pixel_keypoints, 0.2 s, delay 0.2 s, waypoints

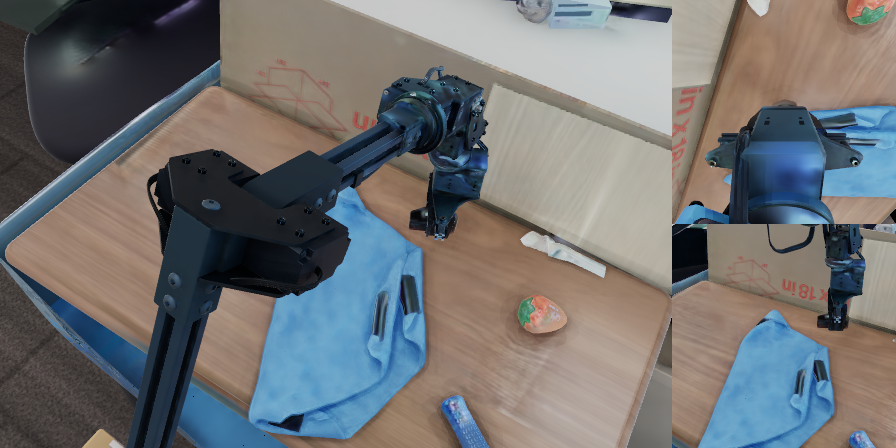R 108 -10 646, 2 60 80, -14 79 -59, 26. Camera 572, 0 -61 -80

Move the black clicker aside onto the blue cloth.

R665444536643538520643560544
